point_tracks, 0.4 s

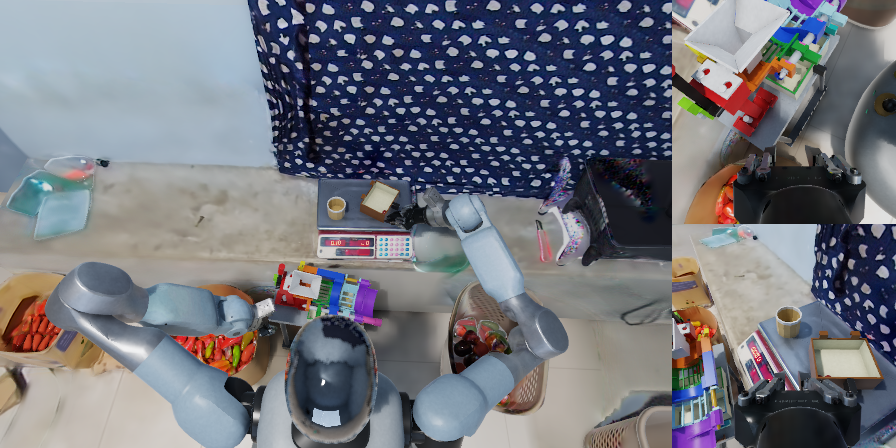R 170 -17 1316, -61 6 79, 50 -74 45, 18. L -201 315 1294, 20 27 94, 37 87 -33, 42. Camera 1334, 0 -52 -85
0: (415.9, 216.1, 1.221)
1: (385.1, 223.1, 1.307)
2: (390.4, 214.5, 1.324)
10: (259.3, 319.9, 1.181)
11: (276.6, 330.9, 1.283)
12: (270.4, 312.8, 1.304)

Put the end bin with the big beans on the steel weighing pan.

done
